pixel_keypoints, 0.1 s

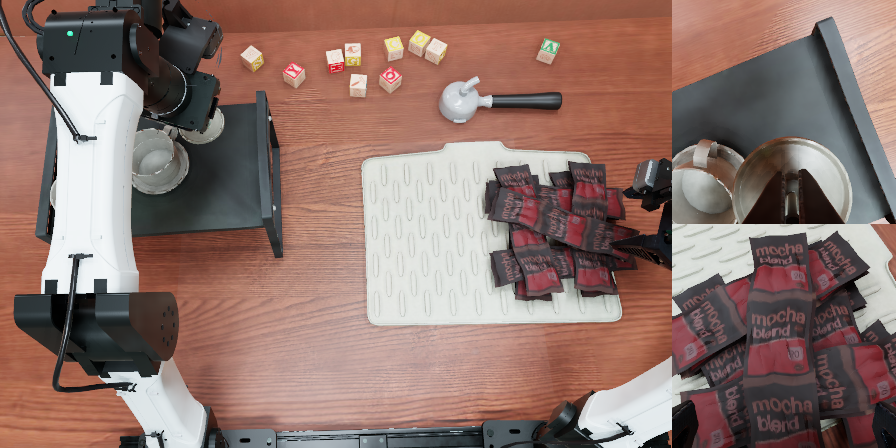R 421 -5 798, -57 5 82, 39 -86 33, 83. L -179 -148 724, 14 3 99, 95 29 -15, 6. Camera 895, -3 -35 -94

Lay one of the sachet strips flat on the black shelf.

R873487500783540501798452499 L282305484340339487327332486
